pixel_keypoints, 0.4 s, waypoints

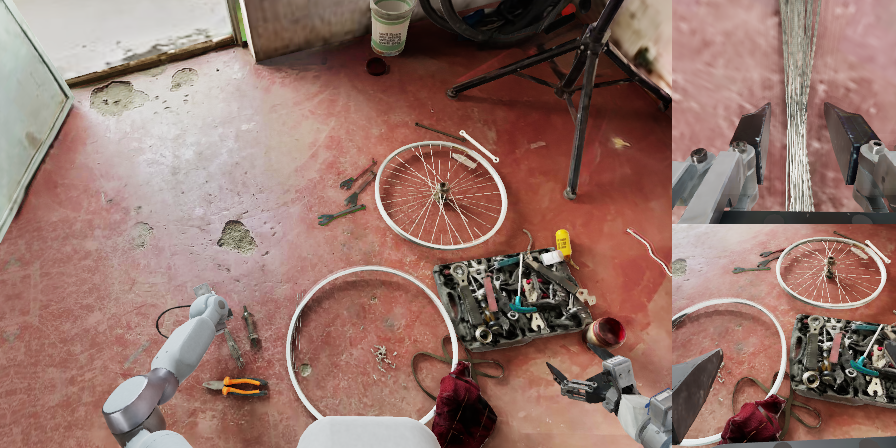R 480 269 997, -30 -38 87, 93 -33 18, 101. L -371 312 1552, -12 27 96, 89 -39 22, 35. Camera 1524, 0 -49 -87

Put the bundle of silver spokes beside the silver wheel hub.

L379637459393635463374649461
